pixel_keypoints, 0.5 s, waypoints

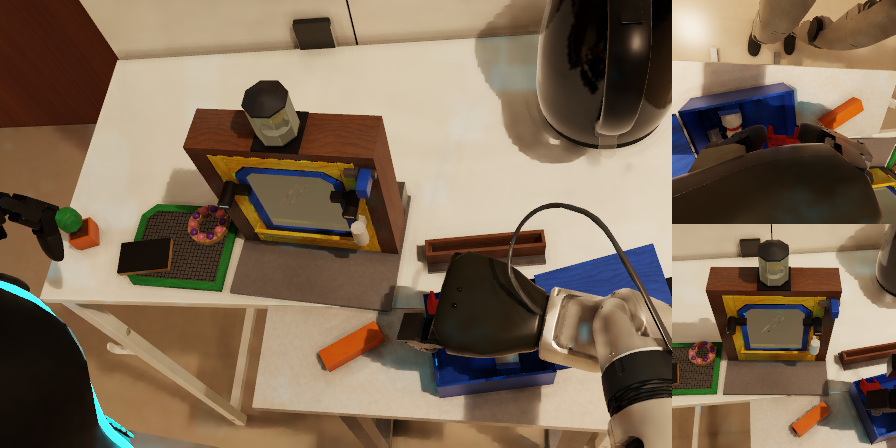R 114 114 654, -8 48 88, -100 -7 -5, 31, tips -30 64 127, -27 102 122, -56 44 54. L -298 45 671, 45 61 65, 59 -75 30, 31, tips 7 67 131, 4 105 135, 43 41 59. Camera 708, -20 -47 -86

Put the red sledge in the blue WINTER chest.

R657618527633686521613684523i500500500m500500500 L120454501219543500186595502t500499500i500500500
